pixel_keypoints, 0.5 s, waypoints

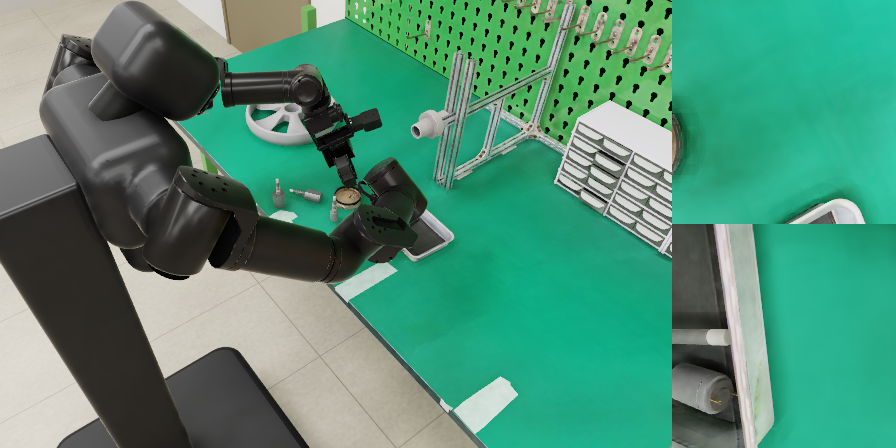R 184 -20 1472, 27 26 93, -57 -73 37, 21. L 42 -119 1539, 37 60 71, 21 69 -69, 12. Camera 1059, 0 -71 -71

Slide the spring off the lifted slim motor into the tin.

R563467501577499499565476502 L499392502518445498514429505
